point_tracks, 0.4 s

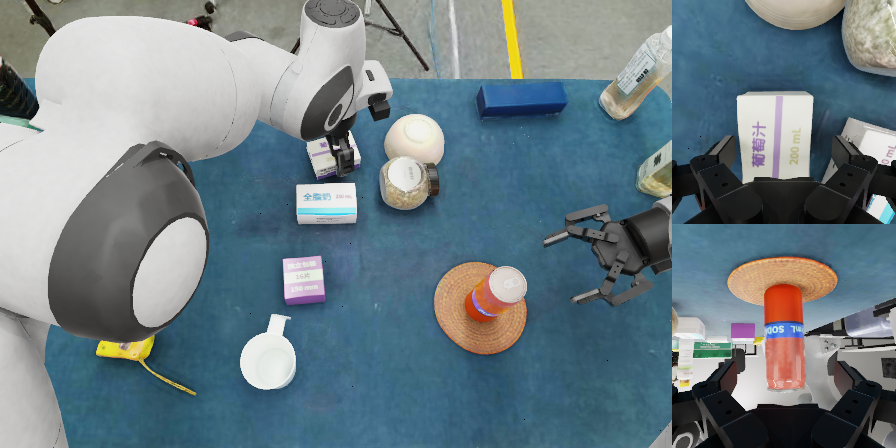R 340 70 740, -89 39 23, 29 88 -39, 85. L -3 -133 904, 0 40 92, 32 87 -38, 85. Camera 831, 0 -38 -93
0: (643.4, 239.7, 0.712)
1: (545.4, 239.7, 0.760)
2: (577.9, 303.1, 0.719)
10: (333.7, 112.2, 0.794)
11: (343.4, 175.3, 0.884)
12: (325.4, 129.0, 0.924)

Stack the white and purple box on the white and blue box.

0: (643.5, 239.6, 0.712)
1: (545.5, 239.7, 0.760)
2: (578.2, 303.2, 0.719)
10: (333.6, 115.4, 0.808)
11: (342.8, 176.2, 0.901)
12: (325.0, 129.9, 0.938)
